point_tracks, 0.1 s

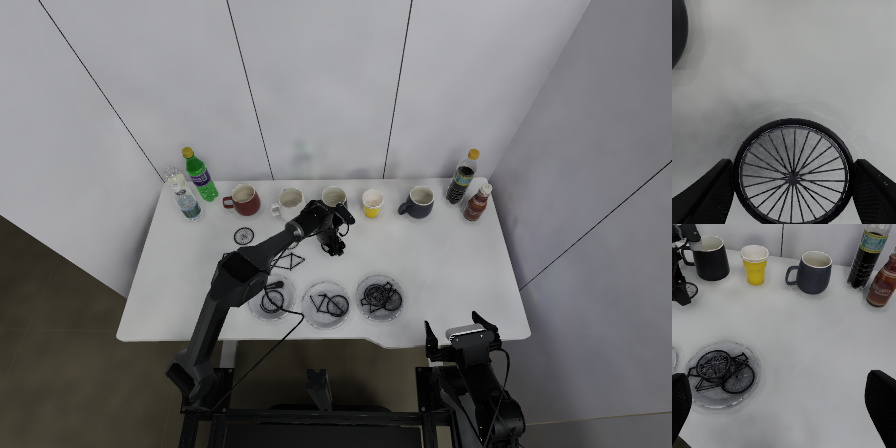R 252 215 803, -11 -52 85, 98 -19 1, 100. L -15 60 1152, 15 37 92, 57 72 -39, 66. Camera 1077, -1 -51 -86
0: (475.2, 369.1, 0.701)
1: (424.7, 327.6, 0.802)
2: (478.4, 317.1, 0.803)
10: (324.5, 229.3, 1.042)
11: (339.3, 253.4, 1.135)
12: (323.7, 232.9, 1.169)

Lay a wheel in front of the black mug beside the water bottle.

0: (475.2, 369.1, 0.701)
1: (424.7, 327.5, 0.802)
2: (478.4, 317.1, 0.803)
10: (324.3, 224.6, 1.063)
11: (338.4, 247.7, 1.158)
12: (322.3, 230.1, 1.188)
